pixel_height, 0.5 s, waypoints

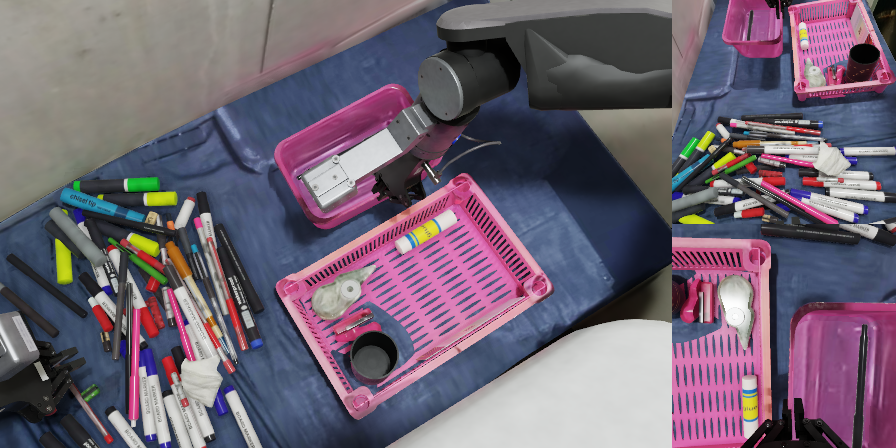R 57 778 337, -23 97 -1, -49 -10 86, 2. L -284 731 119, 46 78 43, 52 15 -84, 6. Camera 900, 0 94 35, 100 0 0

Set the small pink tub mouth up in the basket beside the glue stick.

R478292135491496495498 L070360168500500500499
